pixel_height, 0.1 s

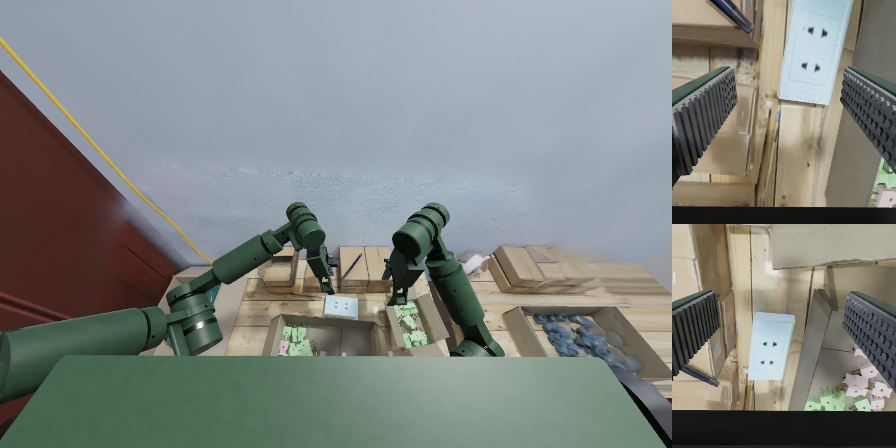R 168 647 290, -8 100 -1, 5 0 -100, 77. L -16 703 344, 22 97 -6, 7 -7 -100, 65. Base. Camera 850, 0 75 66, 100 0 0

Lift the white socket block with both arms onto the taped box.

R388291203500500500502 L327292117496520505510 B500500500
